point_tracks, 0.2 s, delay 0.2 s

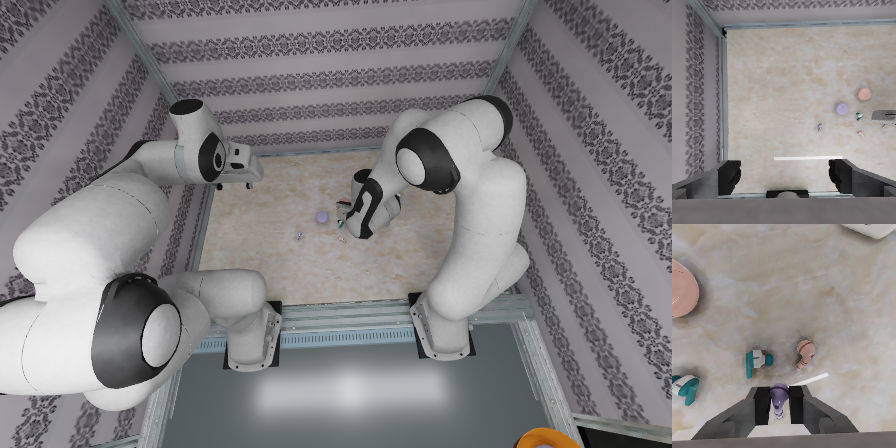R 106 2 1082, 6 53 85, 97 18 -18, 15. L -306 -114 831, 3 48 88, 100 -4 -2, 78. Camera 981, -5 -49 -87
0: (363.8, 206.6, 0.980)
1: (358.7, 223.6, 1.085)
2: (367.5, 225.2, 1.079)
10: (217.7, 158.7, 0.725)
11: (250.2, 185.3, 0.830)
12: (217.8, 186.6, 0.832)

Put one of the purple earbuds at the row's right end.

0: (383.3, 202.5, 0.965)
1: (376.0, 219.5, 1.071)
2: (384.1, 220.3, 1.068)
